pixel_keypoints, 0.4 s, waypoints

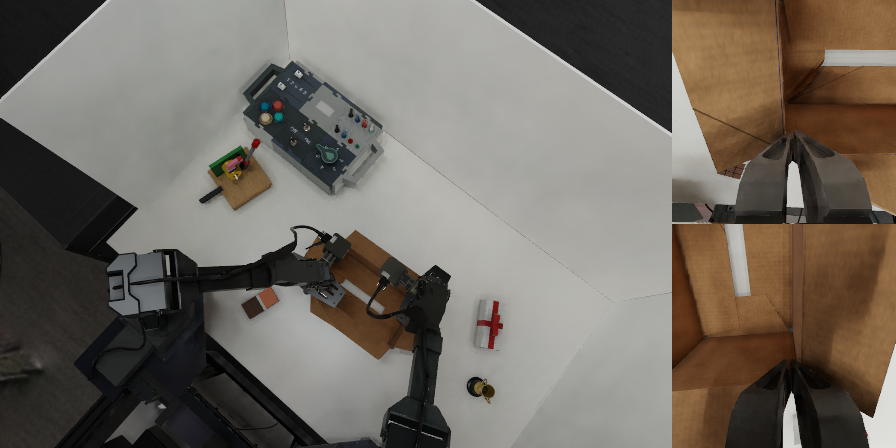R 193 182 1144, -1 22 97, 62 -77 18, 0. L -51 145 1147, -1 22 98, 78 61 -13, 0. Camera 1269, 1 -22 -98

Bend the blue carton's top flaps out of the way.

R591608500579619500584609500 L477583500482596500474586500
